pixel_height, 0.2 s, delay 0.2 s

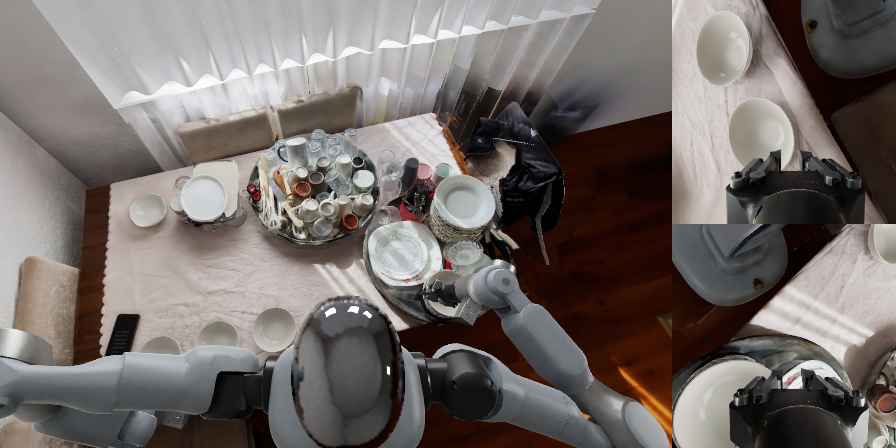R 249 1076 306, -36 91 20, -79 -41 45, 23. L -432 1157 100, 11 89 44, -22 46 -86, 22. Camera 1266, -2 89 46, 100 2 0

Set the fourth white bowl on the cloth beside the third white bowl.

R461307191498539496501 L199372109500500500501
